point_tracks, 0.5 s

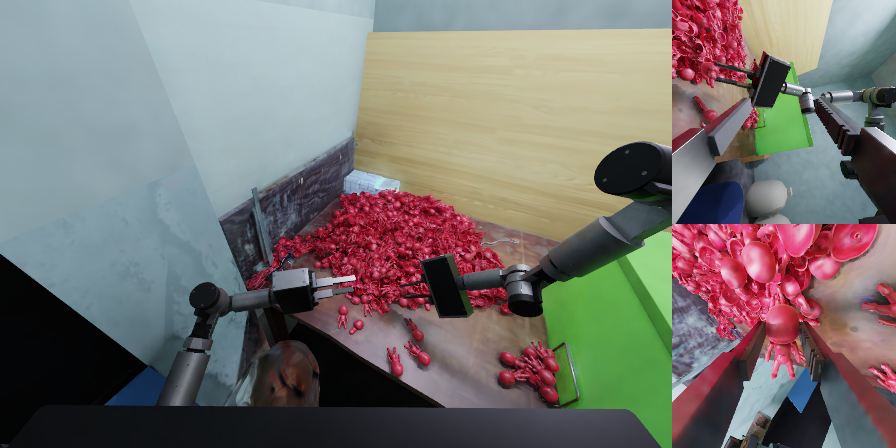R 220 213 724, -61 33 72, 25 94 -22, 29. L 33 152 571, 98 -12 13, 2 -63 -78, 57. Base. Camera 720, 0 -78 -63
0: (440.9, 286.2, 0.637)
1: (402.9, 283.6, 0.729)
2: (407.8, 299.0, 0.719)
10: (300.8, 292.4, 0.556)
11: (350.1, 277.8, 0.541)
12: (348.1, 290.9, 0.601)
base: (0.000, 0.000, 0.000)

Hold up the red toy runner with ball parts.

0: (472.4, 299.3, 0.591)
1: (442.5, 309.8, 0.688)
2: (444.1, 316.6, 0.675)
10: (300.8, 292.4, 0.556)
11: (350.1, 277.7, 0.541)
12: (348.1, 290.9, 0.601)
